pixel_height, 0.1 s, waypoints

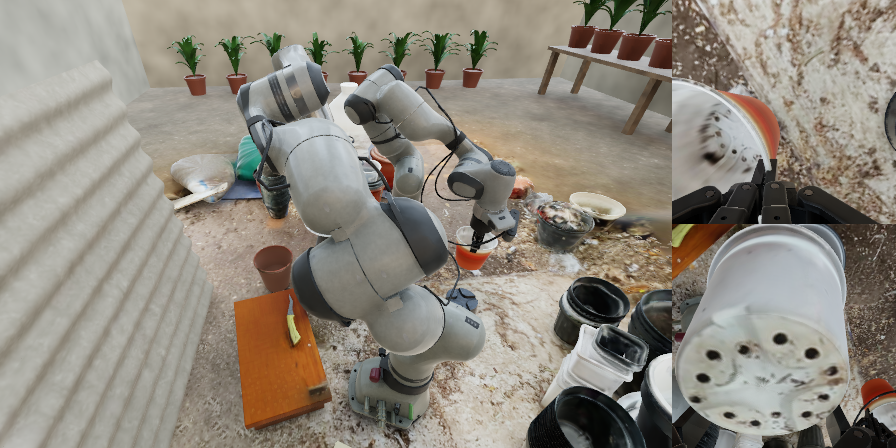R 19 440 732, 36 93 -10, 29 0 96, 86. L 485 758 865, 7 99 13, -46 15 -88, 4. Camera 932, 0 60 80, 100 0 0

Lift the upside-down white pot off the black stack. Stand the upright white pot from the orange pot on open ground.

R353192491500499500488 L475248168500495500496
